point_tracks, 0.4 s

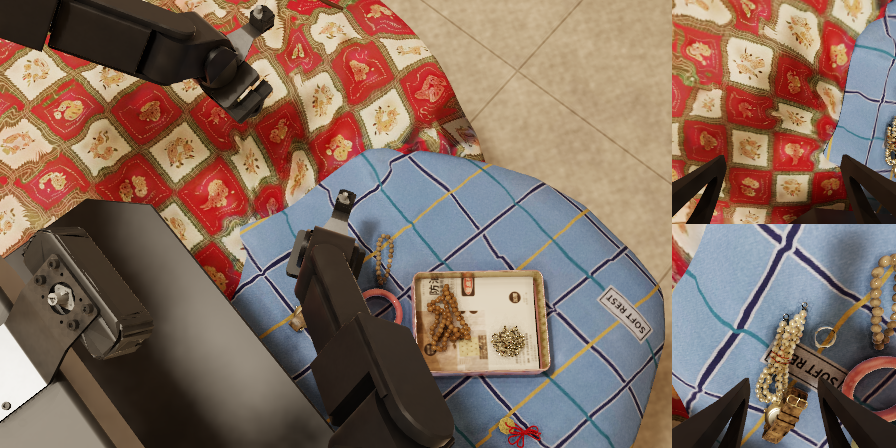R -19 69 1272, -6 18 98, 95 31 0, 53. L -148 -193 1202, 14 18 97, 73 65 -23, 89. Camera 1285, 0 -32 -95
0: (327.2, 257.7, 1.154)
1: (300.6, 261.6, 1.272)
2: (346.0, 276.1, 1.272)
10: (209.8, 59.2, 1.085)
11: (260.1, 113.8, 1.190)
12: (207.7, 67.8, 1.214)

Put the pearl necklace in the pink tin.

0: (324.7, 258.9, 1.156)
1: (297.7, 262.6, 1.273)
2: (342.6, 277.3, 1.274)
10: (209.8, 59.2, 1.085)
11: (260.4, 114.1, 1.189)
12: (207.4, 67.5, 1.214)
